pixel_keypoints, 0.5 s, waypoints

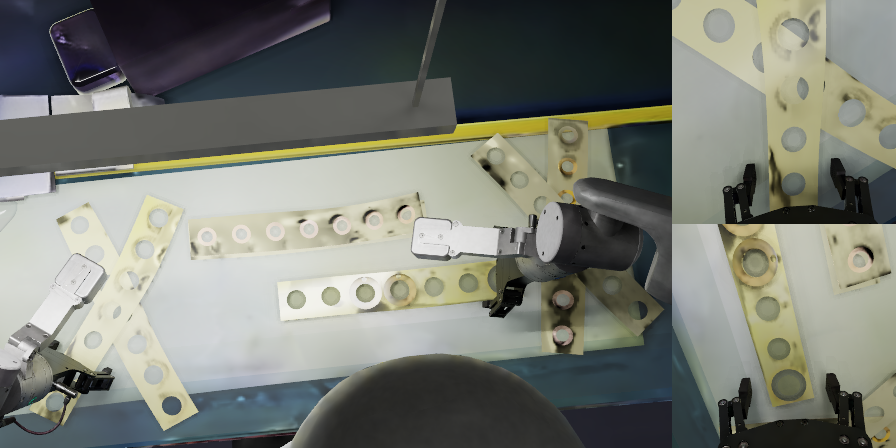R 197 61 1080, -18 19 96, 9 -97 21, 70. L -325 173 1092, 9 3 100, 90 43 -10, 70. Camera 1118, 0 -22 -98

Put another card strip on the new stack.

R759564499701625501727528500 L202724499265722500221688498
